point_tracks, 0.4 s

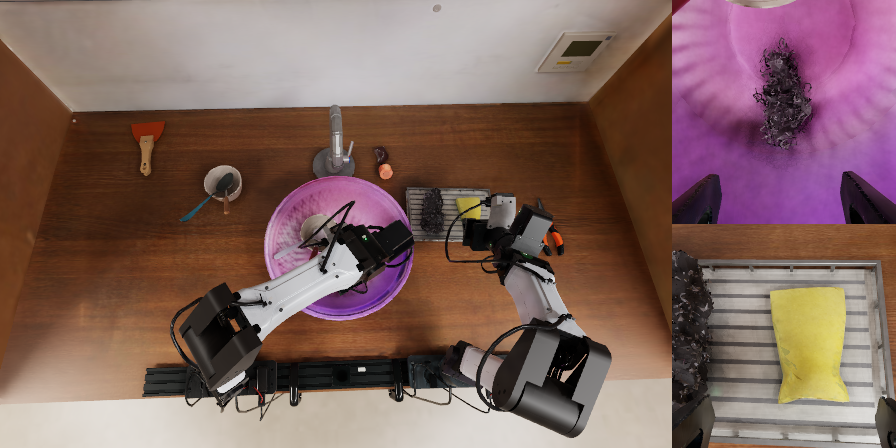R 353 -3 882, -3 -37 93, 100 0 3, 73. L 33 106 807, -7 22 97, 87 -46 16, 57. Camera 915, 1 -36 -93
0: (502.5, 243.4, 0.770)
1: (461.4, 222.8, 0.881)
2: (498.9, 222.8, 0.883)
10: (357.6, 265.8, 0.690)
11: (365.6, 263.1, 0.813)
12: (335.9, 279.6, 0.801)

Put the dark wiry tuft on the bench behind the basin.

0: (509.2, 249.2, 0.759)
1: (466.9, 225.4, 0.866)
2: (505.5, 225.0, 0.869)
10: (360.4, 260.9, 0.695)
11: (368.0, 260.7, 0.817)
12: (339.5, 277.7, 0.804)
